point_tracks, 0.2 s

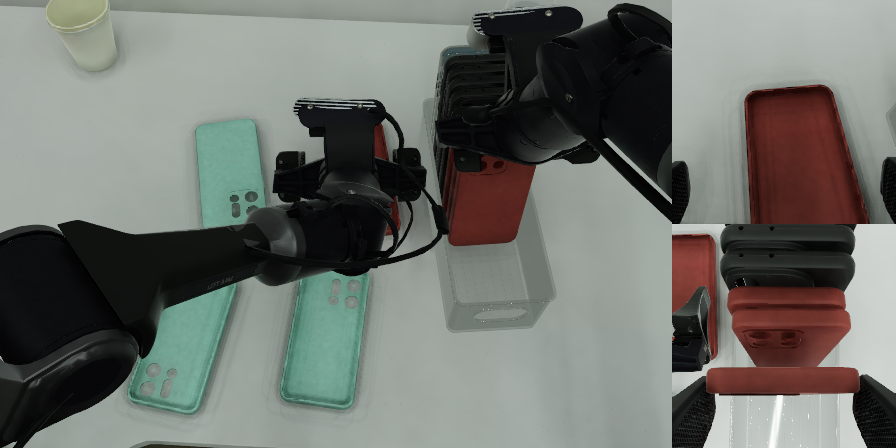R 154 -70 635, -3 11 99, 100 -7 3, 72. L 15 -70 774, 2 -33 94, 100 -3 -3, 98. Camera 691, 0 -50 -86
0: (548.8, 111.2, 0.516)
1: (455.3, 150.4, 0.633)
2: (555.5, 143.8, 0.636)
10: (348.9, 191.8, 0.661)
11: (403.0, 159.4, 0.772)
12: (296.2, 162.5, 0.776)

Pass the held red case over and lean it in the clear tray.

0: (544.6, 116.4, 0.530)
1: (459.9, 152.8, 0.648)
2: (546.8, 147.7, 0.650)
10: (352.8, 183.4, 0.678)
11: (405.4, 153.7, 0.790)
12: (299.9, 155.6, 0.793)
